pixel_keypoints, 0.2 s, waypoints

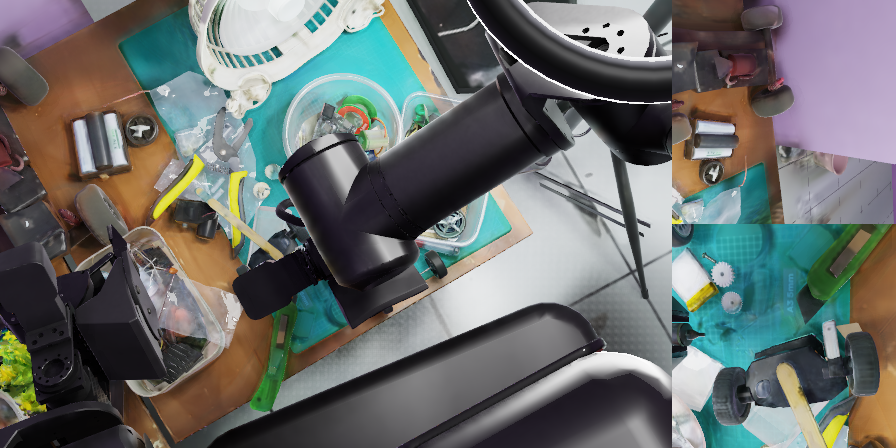R 14 18 1215, -2 -1 100, -49 -87 -1, 14. L -284 20 1080, -27 -65 72, 94 -33 6, 105. Camera 1246, 0 -18 -98

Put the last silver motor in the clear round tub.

R513510447513525452507500452
